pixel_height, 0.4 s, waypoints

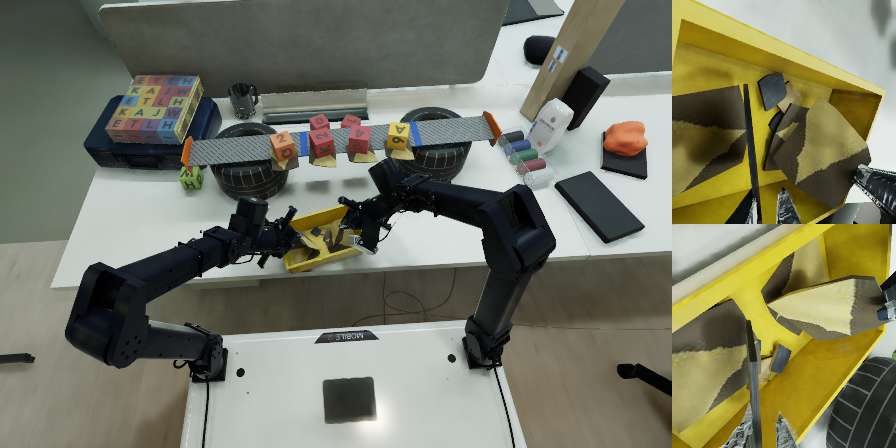R 1 776 501, -69 72 5, -72 -69 5, 9. L -114 776 466, 54 71 45, 54 -70 46, 10. Camera 858, -2 84 55, 100 3 0

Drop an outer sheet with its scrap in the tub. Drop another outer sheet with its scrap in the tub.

R345222099499500501523 L296234102500500502548
